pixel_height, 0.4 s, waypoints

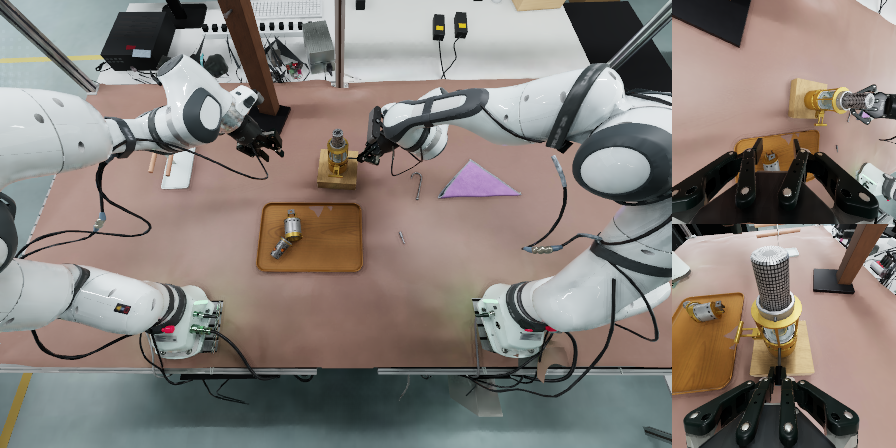R 84 818 562, -57 82 6, 10 0 99, 12. L -205 711 498, 40 91 0, 91 -40 1, 52. Camera 935, -1 94 35, 100 1 0

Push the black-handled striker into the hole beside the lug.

R357157118500500500488 L274156224500500500501
